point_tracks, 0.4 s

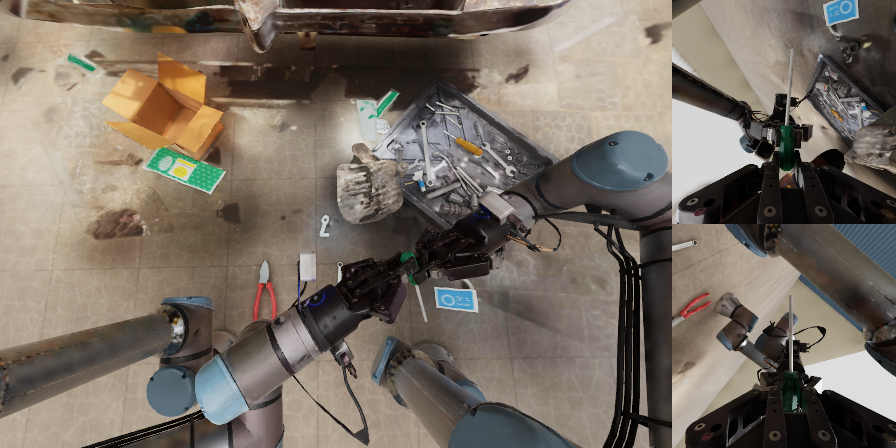R 132 79 399, -87 47 -16, 35 35 -87, 22. L 107 62 383, 84 -50 23, -40 -27 87, 21. Camera 814, -2 -16 -99
0: (472.2, 236.9, 0.418)
1: (408.0, 265.3, 0.417)
2: (424.0, 278.4, 0.381)
10: (340.9, 306.6, 0.355)
11: (395.6, 257.9, 0.401)
12: (412.5, 268.6, 0.365)

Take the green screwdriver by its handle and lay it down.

0: (481.6, 230.7, 0.424)
1: (415.3, 256.6, 0.430)
2: (439.1, 273.9, 0.379)
10: (327.4, 313.1, 0.355)
11: (387.3, 266.2, 0.392)
12: (395.0, 271.7, 0.375)
